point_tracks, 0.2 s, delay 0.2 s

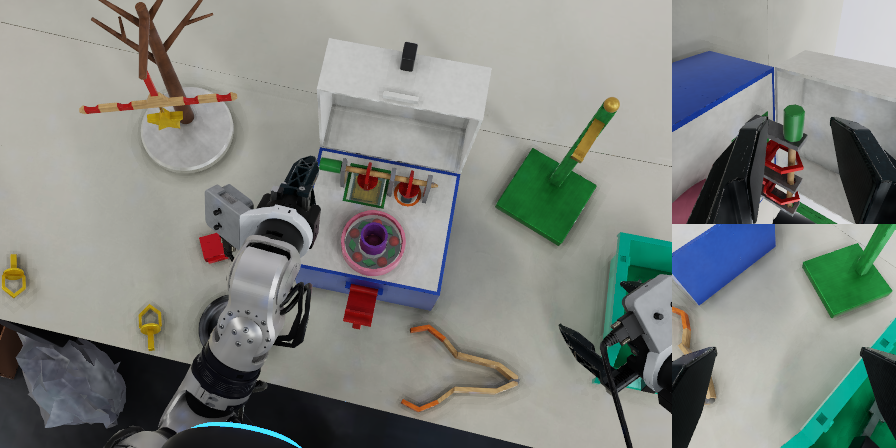R 276 91 818, -43 -42 80, 84 -51 19, 81. L -30 -51 859, 25 -62 74, 9 -75 -66, 36. Camera 946, 0 -31 -95
0: (691.3, 377.3, 0.723)
1: (562.2, 336.9, 0.809)
2: (636.9, 285.7, 0.828)
10: (274.8, 248.4, 0.770)
11: (310.3, 157.4, 0.840)
12: (306.9, 197.1, 0.877)

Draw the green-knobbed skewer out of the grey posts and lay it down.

0: (691.0, 377.3, 0.723)
1: (561.7, 337.0, 0.809)
2: (636.8, 285.4, 0.828)
10: (280.1, 251.9, 0.770)
11: (315.9, 160.9, 0.840)
12: (311.9, 200.4, 0.877)
